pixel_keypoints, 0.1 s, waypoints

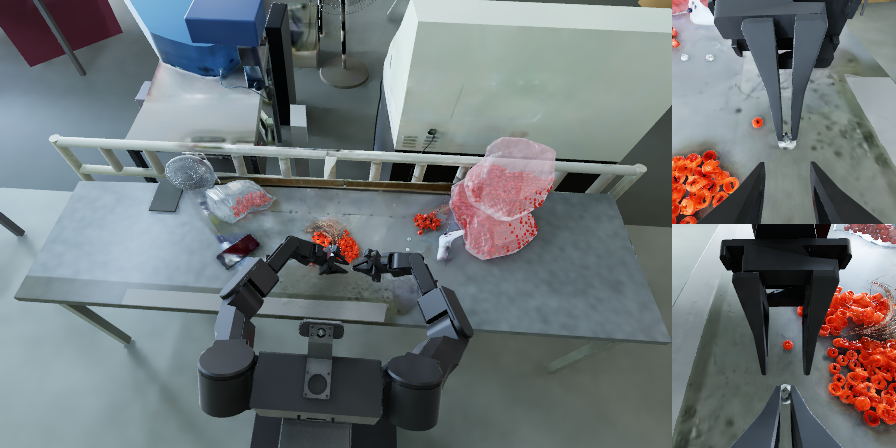R 73 162 1395, -88 13 45, 15 -82 54, 6. L 35 161 1406, 87 37 31, -16 83 -54, 31. Camera 1316, 1 -55 -84

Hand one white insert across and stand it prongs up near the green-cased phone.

R550561499519568502520563498 L481548501508576498510555503
